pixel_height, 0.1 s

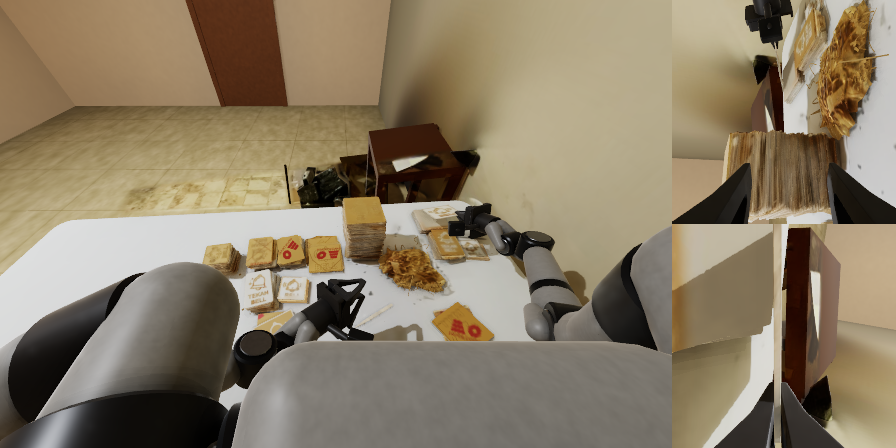R 407 545 570, -27 43 86, -13 -90 40, 2. L 51 466 249, 75 20 62, 0 95 -31, 39. Base. Camera 603, 0 72 69, 100 0 0

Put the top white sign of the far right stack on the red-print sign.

R461213066498500500498 L360290137500500500501 B500500500
